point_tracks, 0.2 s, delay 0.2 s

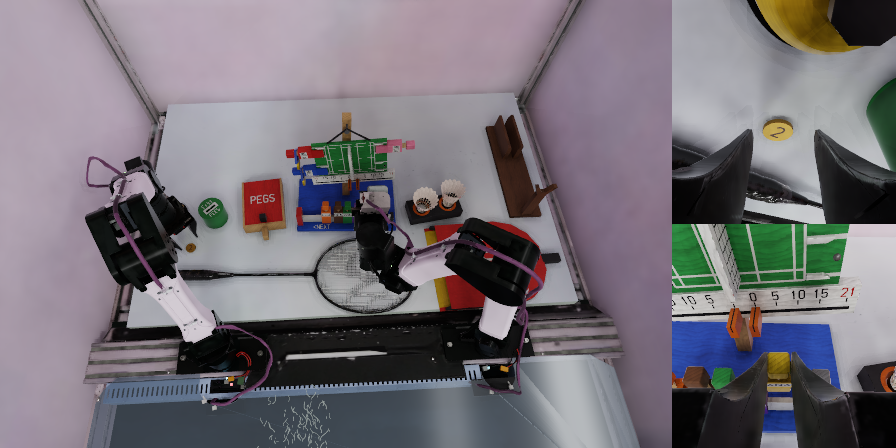R 77 -61 990, -1 -86 51, 100 -2 -1, 16. L -394 39 1065, 0 41 91, 72 -63 28, 45. Camera 978, -2 -47 -88
0: (370.4, 242.6, 0.930)
1: (360.3, 198.9, 0.991)
2: (375.0, 198.6, 0.990)
10: (167.7, 219.6, 0.956)
11: (195.2, 230.9, 1.074)
12: (174.7, 246.9, 1.056)

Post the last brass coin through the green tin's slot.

0: (371.0, 242.4, 0.928)
1: (364.4, 198.7, 0.990)
2: (372.6, 198.6, 0.989)
10: (167.9, 221.1, 0.953)
11: (195.0, 232.3, 1.072)
12: (174.5, 248.1, 1.053)
